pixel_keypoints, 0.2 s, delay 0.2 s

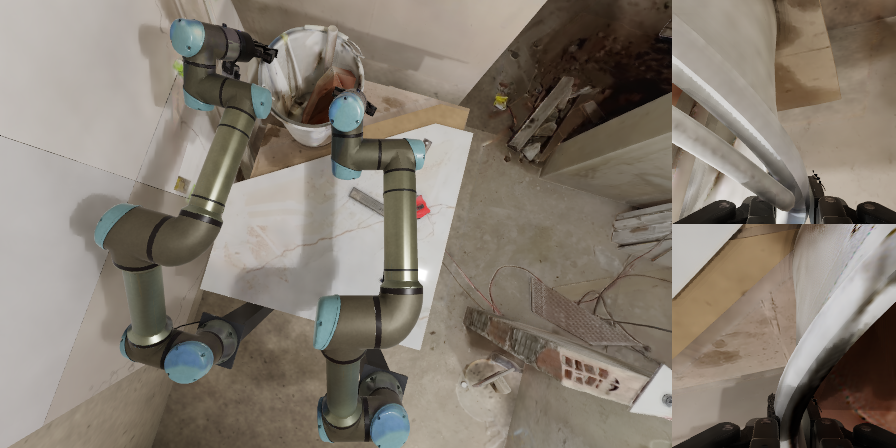R 62 -382 926, 13 -47 87, -90 -42 -10, 18. L -201 -534 938, 45 -37 81, -80 -56 19, 23. Camera 1139, -1 -8 -100

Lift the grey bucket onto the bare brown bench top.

R517320500524317499517310501 L408237500432240498439245502
